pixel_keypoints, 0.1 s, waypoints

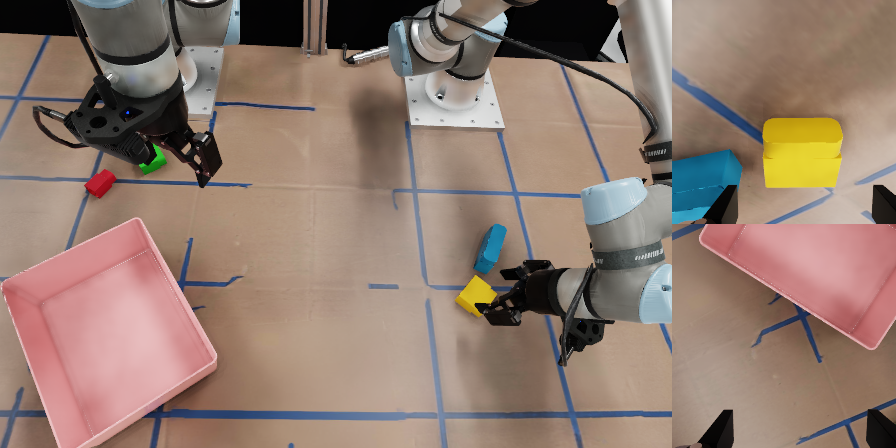R -231 -75 634, -9 53 84, -92 -37 14, 87. L 295 129 830, -43 12 89, -67 62 -41, 87. Camera 825, 7 -49 -87

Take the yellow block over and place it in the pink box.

R322333500376443501313405499 L694612544629639537658581539
